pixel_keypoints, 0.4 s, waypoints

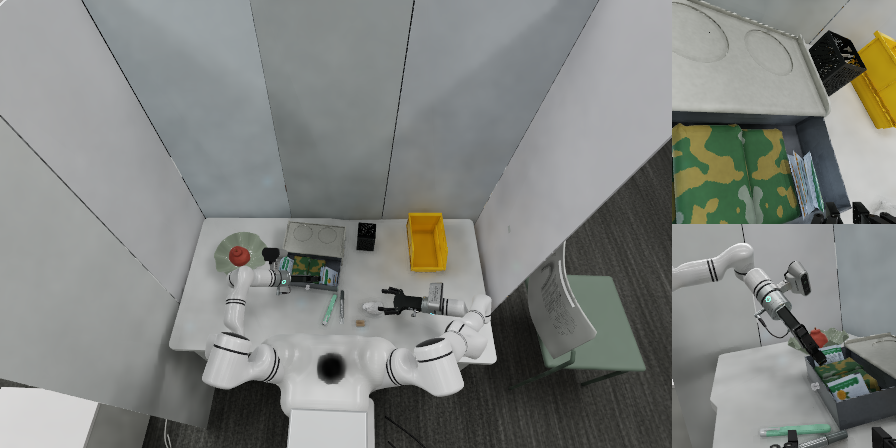R 168 269 1345, -93 -4 35, 26 -76 60, 62. L -75 204 1421, 71 10 70, 71 -2 -71, 11. Camera 1421, -1 -53 -85

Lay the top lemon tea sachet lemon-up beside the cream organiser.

R581619500545629500549598500 L456577504483579508477579507
